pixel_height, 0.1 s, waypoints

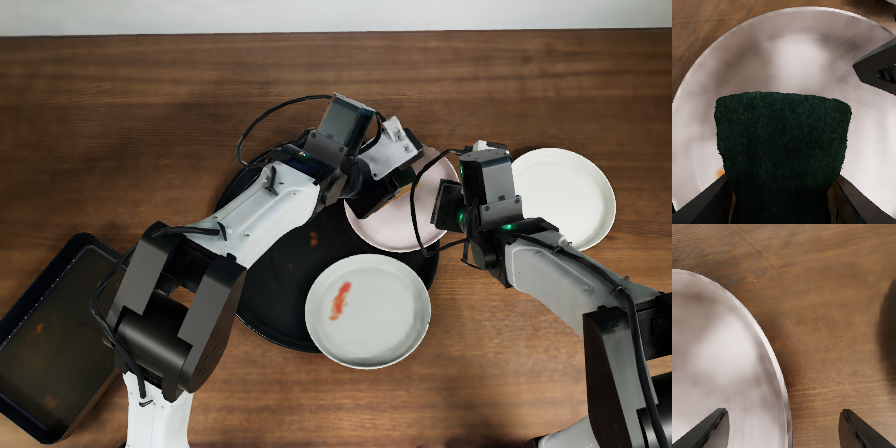R 193 841 384, -2 78 62, 98 12 -12, 53. L 79 821 398, 54 78 31, 53 -3 -85, 45. Camera 901, 1 93 37, 100 -1 0

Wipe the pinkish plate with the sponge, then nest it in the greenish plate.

R459197060500500500458 L385183078500500500497
